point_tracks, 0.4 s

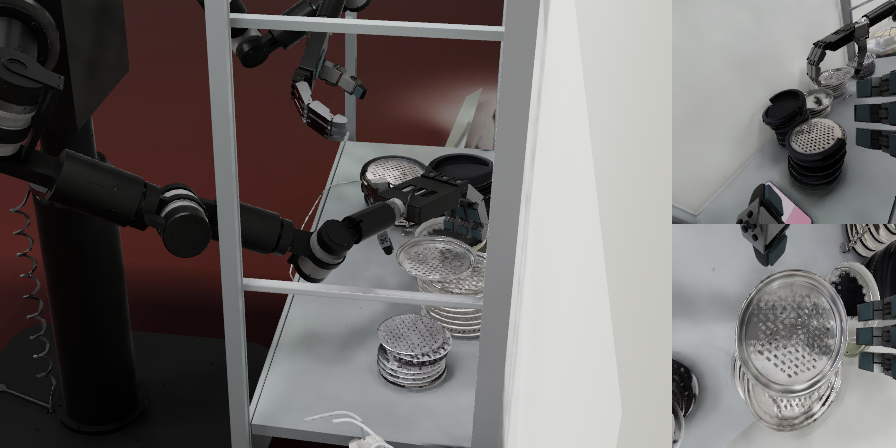R 149 36 2079, -4 88 48, -99 5 -16, 114, tips -112 -40 144, -161 -173 131, -136 -196 131, -110 -215 123. L 43 -271 2404, 93 36 5, -15 50 -85, 114, tips -112 41 144, -161 174 130, -136 197 129, -109 215 121. Camera 1183, 0 -87 -49
0: (419.0, 186.5, 2.022)
1: (448.5, 241.1, 2.090)
2: (379.9, 244.5, 2.069)
3: (-0.112, -0.040, 0.144)
4: (-0.161, -0.173, 0.131)
5: (-0.136, -0.196, 0.131)
6: (-0.110, -0.215, 0.123)
10: (304.6, 80.6, 2.397)
11: (351.3, 113.3, 2.347)
12: (359.2, 88.8, 2.461)
13: (-0.112, 0.041, 0.144)
14: (-0.161, 0.174, 0.130)
15: (-0.136, 0.197, 0.129)
16: (-0.109, 0.215, 0.121)

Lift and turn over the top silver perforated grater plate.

0: (418.4, 189.3, 2.024)
1: (448.6, 243.1, 2.092)
2: (380.1, 247.3, 2.071)
5: (-0.136, -0.195, 0.131)
6: (-0.109, -0.214, 0.123)
10: (304.6, 80.5, 2.397)
11: (351.2, 113.3, 2.347)
12: (359.3, 88.8, 2.461)
15: (-0.135, 0.196, 0.130)
16: (-0.109, 0.215, 0.122)
